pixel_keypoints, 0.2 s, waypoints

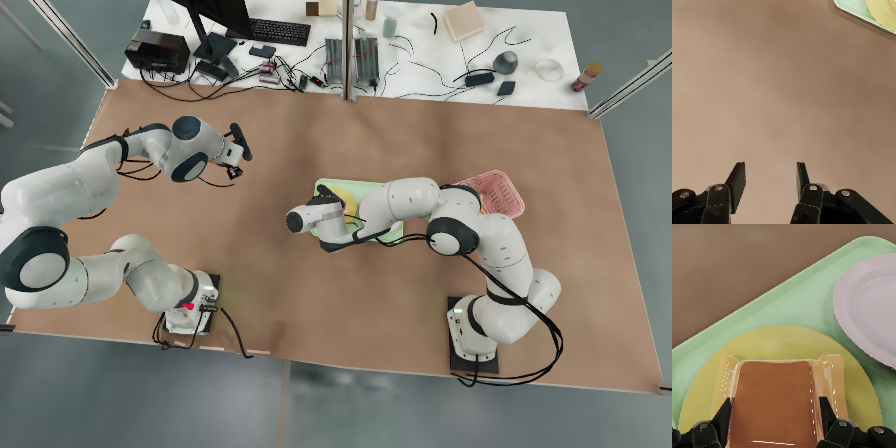R -8 -70 1332, 35 -18 92, 75 64 -16, 72. L -357 -209 1165, 6 10 99, 44 89 -12, 46. Camera 1266, 1 -35 -94

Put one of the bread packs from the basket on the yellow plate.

R487481500489462501508487499 L388399500404424500398404499
